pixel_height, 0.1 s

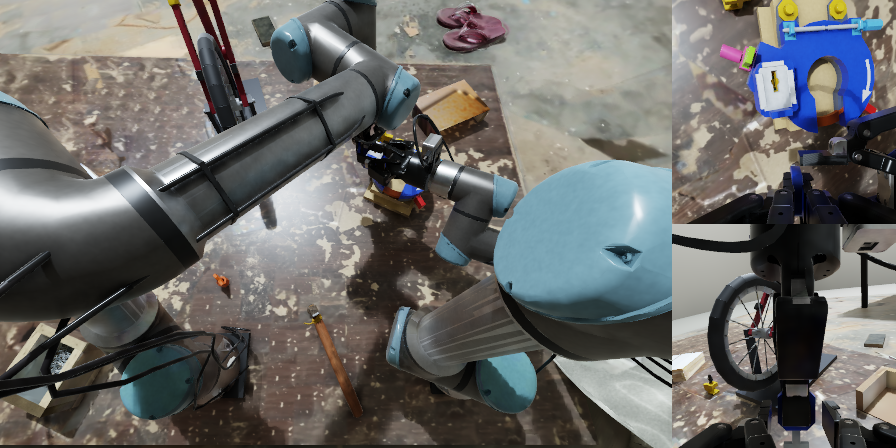R 87 559 398, -80 27 53, 58 14 80, 45. L 76 559 405, 15 95 -27, 80 -28 -53, 8. Camera 780, 2 93 36, 100 -2 0

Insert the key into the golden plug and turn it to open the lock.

R371154223500500500501 L362150222500500500492
